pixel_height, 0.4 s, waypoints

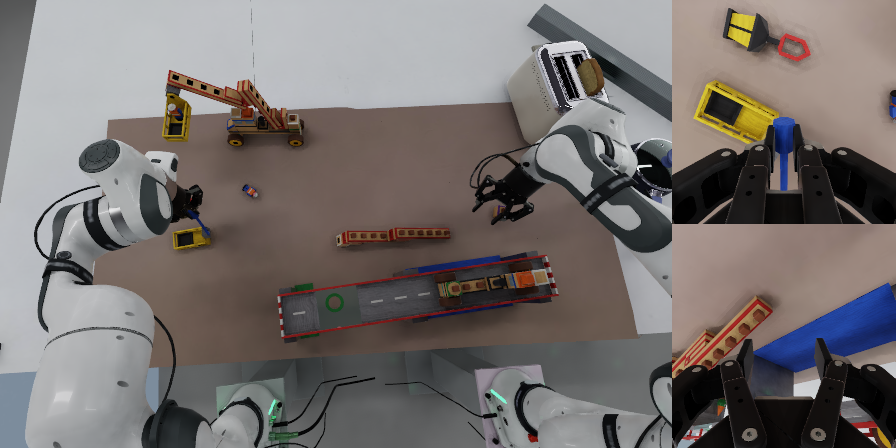R 414 814 218, -34 85 -41, 80 4 -59, 58. L -386 822 223, 1 100 -2, 77 1 64, 17. Camera 934, 1 97 23, 100 -1 0

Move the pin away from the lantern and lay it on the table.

R500208095501470496501 L209230107502474501483
